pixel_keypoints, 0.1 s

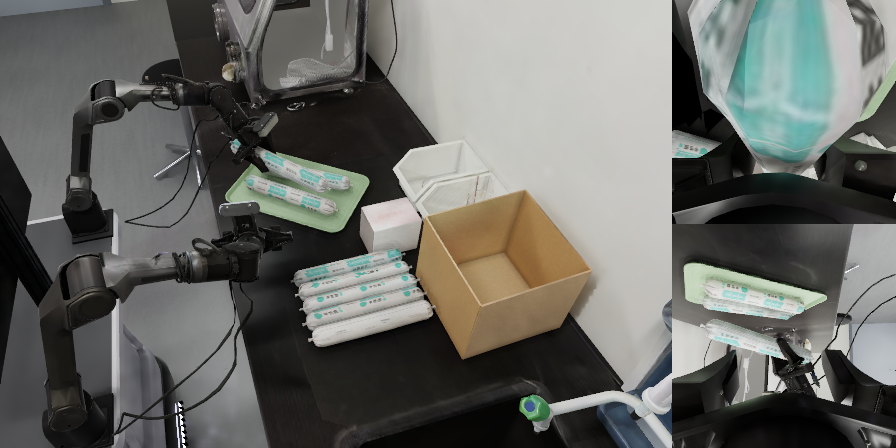R -178 20 1164, -6 -24 97, -100 7 -4, 67. L -184 -168 1429, 50 70 50, 42 -71 57, 39. Camera 1039, 0 -71 -70

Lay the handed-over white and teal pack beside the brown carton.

R415537500442511500400515500 L404351470440392464429411475
